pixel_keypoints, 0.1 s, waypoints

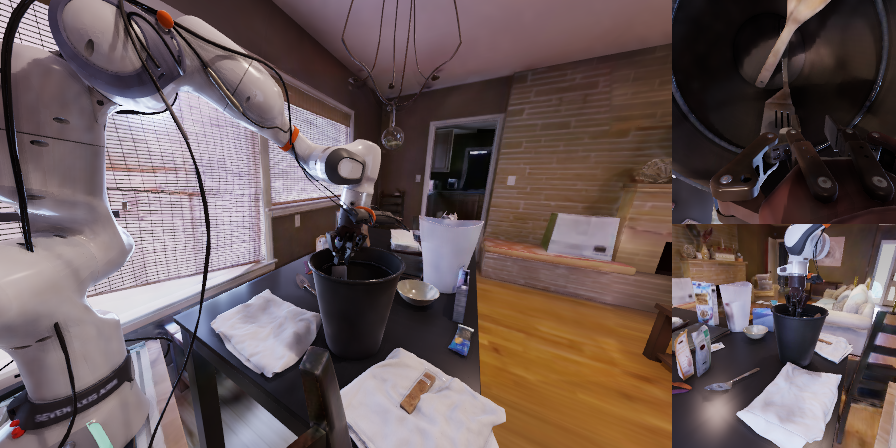R 19 112 655, -19 95 23, -84 -4 -54, 34. Camera 510, 1 -98 -22

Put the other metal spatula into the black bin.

R509466521509521526493521520
